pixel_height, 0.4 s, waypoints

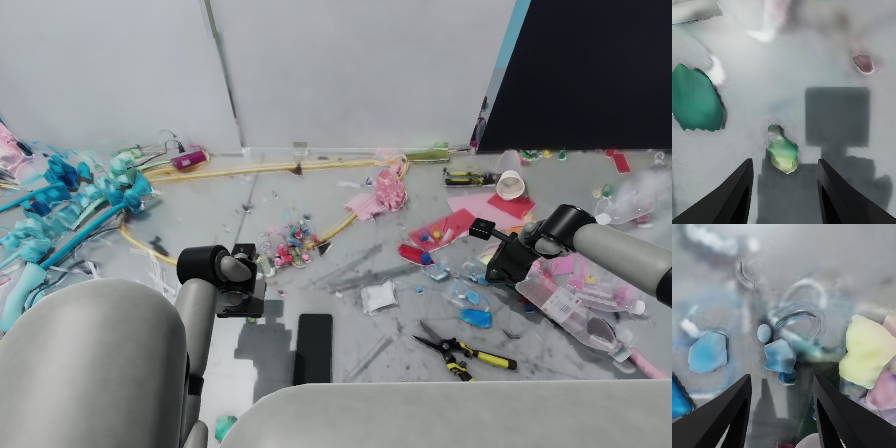R 359 631 445, -18 97 17, 63 -2 78, 39. L -188 632 357, 1 97 26, 100 -1 -1, 39. Base. Camera 676, 0 72 69, 100 0 0

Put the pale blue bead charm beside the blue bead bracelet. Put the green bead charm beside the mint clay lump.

R490276030500500500501 L247311030501496502499 B500500500
